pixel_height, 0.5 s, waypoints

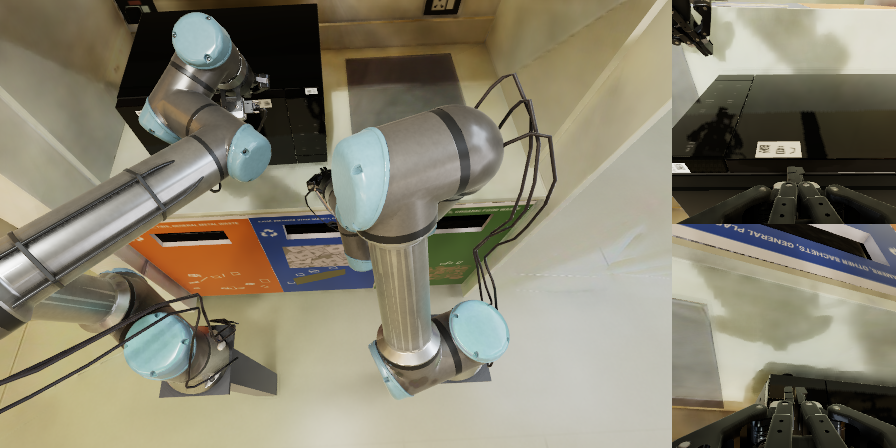R -47 837 607, -26 58 77, -95 0 -32, 6. L -213 589 655, -4 82 57, -100 0 -6, 0. Camera 921, -1 88 47, 100 2 0

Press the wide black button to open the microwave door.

R313162041501499500494 L248091333500500500499
